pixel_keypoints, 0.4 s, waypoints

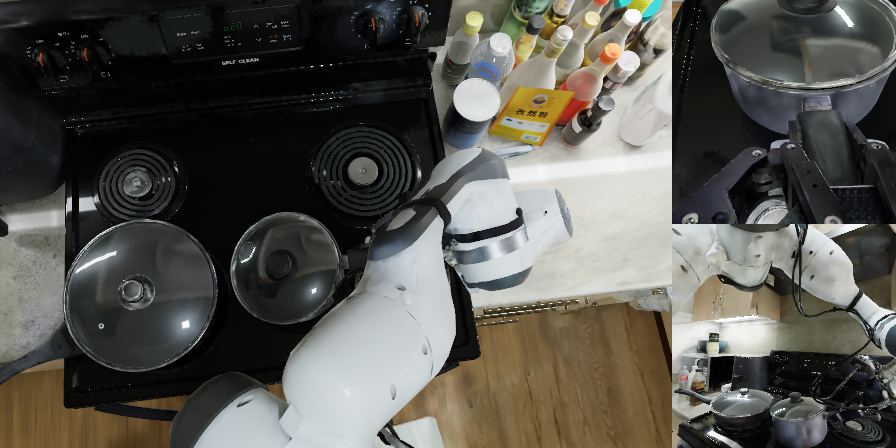R 44 61 954, -76 22 61, -7 -96 26, 35. Camera 1044, 0 -26 -96

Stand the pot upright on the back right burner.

R584533502525563505523546496
